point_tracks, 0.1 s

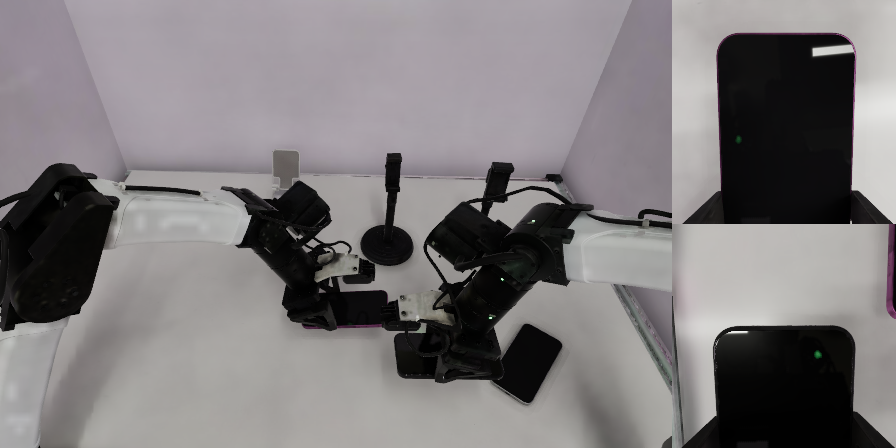R 145 182 630, -33 71 63, 2 -66 75, 72. L -7 140 757, 51 66 55, -9 68 -73, 71. Camera 676, 1 -75 -67
0: (483.7, 301.9, 0.555)
1: (443.9, 382.6, 0.596)
2: (433.8, 325.8, 0.665)
10: (291.6, 263.4, 0.691)
11: (329.1, 329.1, 0.724)
12: (334.3, 285.8, 0.790)

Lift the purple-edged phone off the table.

0: (483.7, 301.9, 0.555)
1: (442.6, 375.2, 0.604)
2: (434.9, 331.8, 0.657)
10: (289.2, 238.6, 0.675)
11: (350.0, 286.4, 0.706)
12: (343.9, 256.6, 0.760)
